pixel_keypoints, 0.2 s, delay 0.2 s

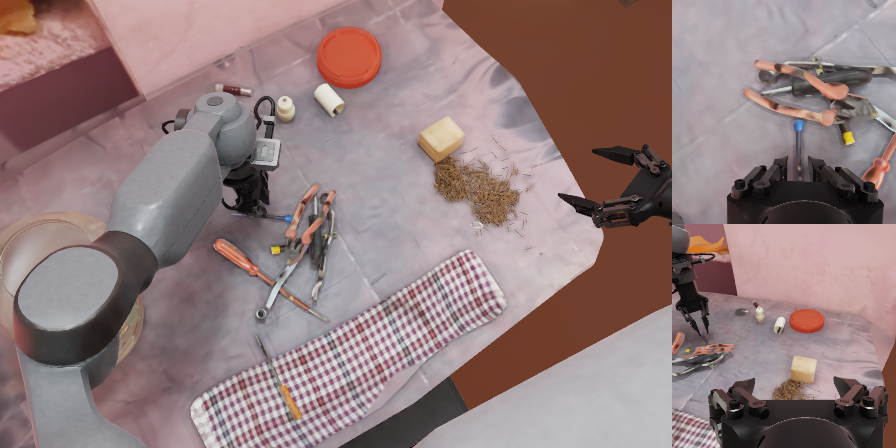R 348 -72 928, -64 -31 71, 64 -72 26, 89. L -125 -27 1144, 14 33 93, -11 94 -32, 25. Camera 1110, 0 -33 -95

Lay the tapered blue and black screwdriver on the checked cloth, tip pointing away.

L415448526431502524435471522
